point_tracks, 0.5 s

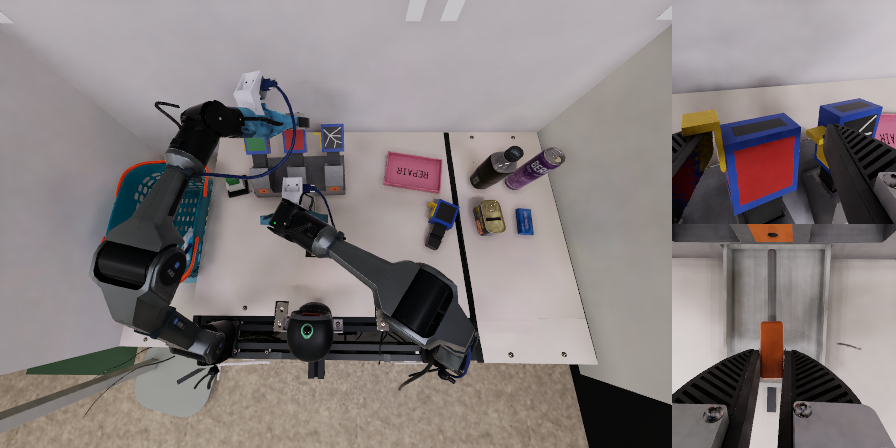R -104 -14 673, -9 -3 100, 100 -3 9, 15. L -121 -260 620, 43 -34 84, 90 12 -42, 79. Camera 698, -1 -28 -96
0: (296.3, 219.8, 0.553)
1: (293.1, 219.4, 0.671)
2: (305.6, 219.1, 0.674)
10: (257.6, 124.1, 0.520)
11: (306.0, 123.8, 0.600)
12: (275.1, 125.8, 0.641)

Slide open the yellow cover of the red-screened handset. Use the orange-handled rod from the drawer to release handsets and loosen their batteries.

0: (312.1, 210.8, 0.556)
1: (295.4, 218.7, 0.661)
2: (302.3, 218.9, 0.669)
10: (253.7, 126.5, 0.495)
11: (304.1, 126.0, 0.576)
12: (271.7, 127.5, 0.616)
